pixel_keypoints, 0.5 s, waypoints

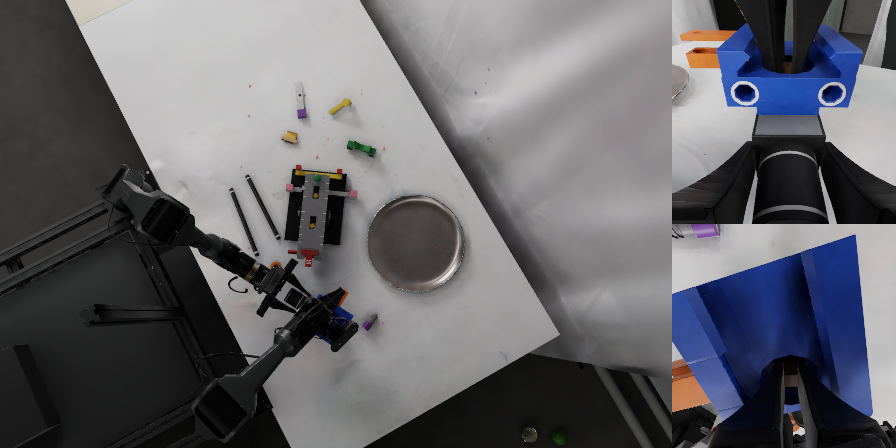R -43 221 1321, 0 15 99, -73 67 -11, 9. L -91 199 1370, 81 56 17, -54 83 -13, 48. Camera 1442, 0 -16 -99

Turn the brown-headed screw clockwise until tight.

R481635500489625500476644499 L425578500459629501471602500
